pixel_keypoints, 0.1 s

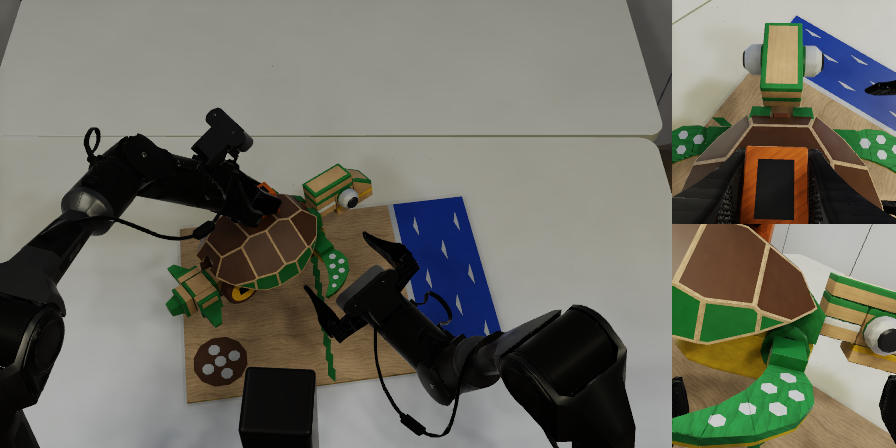R 7 58 1116, -60 -54 60, 74 -66 14, 98. L -95 -35 1093, 64 13 75, 59 54 -60, 28. Camera 1082, 0 -58 -82

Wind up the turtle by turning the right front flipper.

R563643500469585476540543522 L359438500433467508424455492
